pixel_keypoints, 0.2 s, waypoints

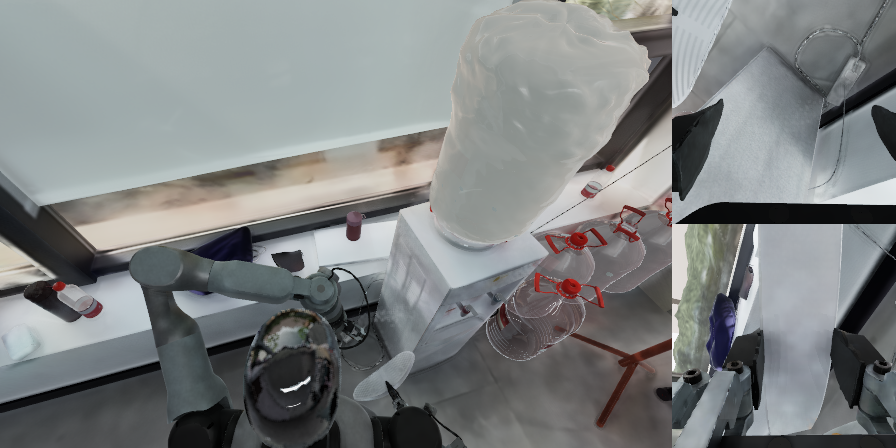R 170 514 975, -42 -53 74, 39 63 67, 36. L 38 347 958, 28 61 74, -82 -24 51, 92. Camera 1529, 0 -64 -77

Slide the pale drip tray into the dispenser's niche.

R584810487564747504566750479 L501644500497656499528677499
